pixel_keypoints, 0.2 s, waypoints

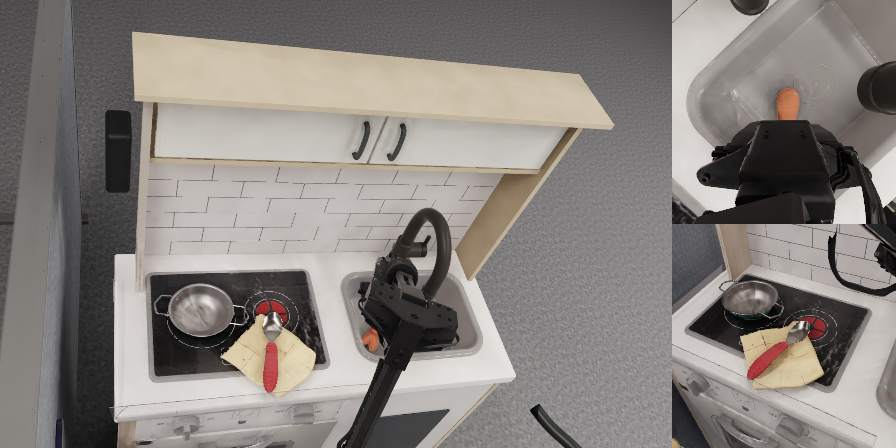R 79 151 1096, -9 52 85, 86 47 -20, 45. Camera 891, 26 -63 -73

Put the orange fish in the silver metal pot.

R555597523526627521561658520
